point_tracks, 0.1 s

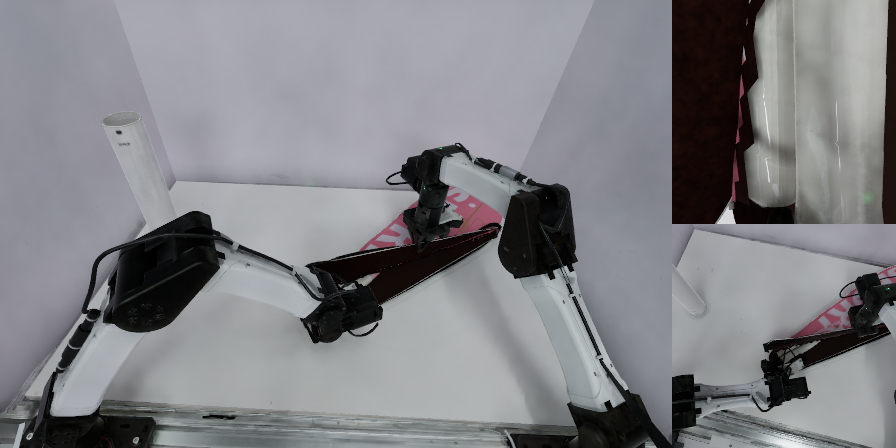R 208 57 860, -3 76 65, -41 -60 69, 2. L -55 182 767, -21 6 97, 42 91 4, 0. Camera 670, 2 -75 -66
0: (429.3, 209.1, 0.782)
1: (422.1, 249.8, 0.852)
2: (417.1, 244.2, 0.867)
10: (320.5, 316.9, 0.650)
11: (313.2, 310.0, 0.767)
12: (309.4, 301.9, 0.766)

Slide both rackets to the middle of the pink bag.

0: (429.5, 209.0, 0.782)
1: (422.0, 249.6, 0.853)
2: (417.4, 244.4, 0.867)
10: (326.5, 312.0, 0.656)
11: (319.1, 306.3, 0.773)
12: (315.2, 298.3, 0.773)
